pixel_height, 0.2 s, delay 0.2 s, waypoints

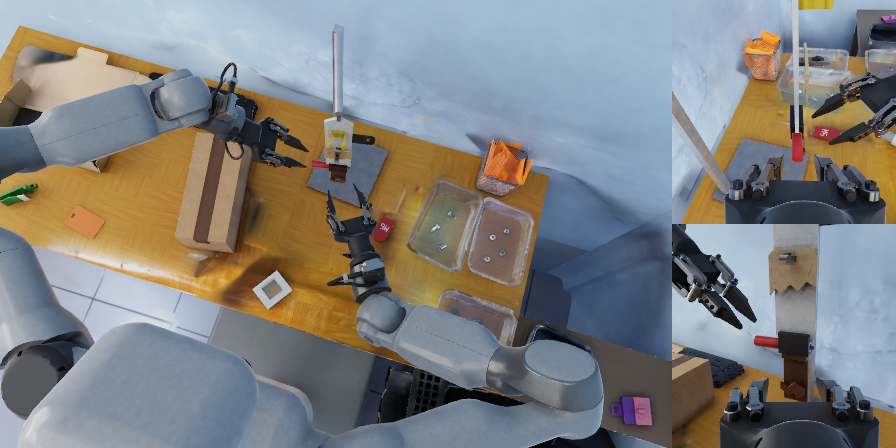R 13 1109 395, -26 23 94, 96 -1 27, 57. L -70 1053 451, 73 68 -8, -13 2 -99, 36. Camera 1282, 0 96 28, 100 0 0

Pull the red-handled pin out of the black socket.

R343191172500500500499 L306158225500500500499
